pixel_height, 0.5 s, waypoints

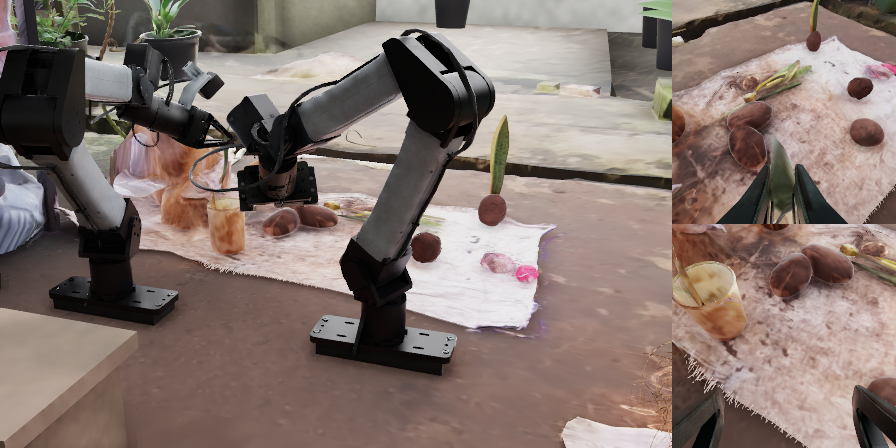R -96 388 1178, -7 62 78, 99 -6 14, 79. L -194 305 1286, 80 41 44, 49 -2 -87, 15. Camera 524, 0 34 94, 100 -1 0

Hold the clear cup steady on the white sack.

R274194148504500505499 L226138220500500500495
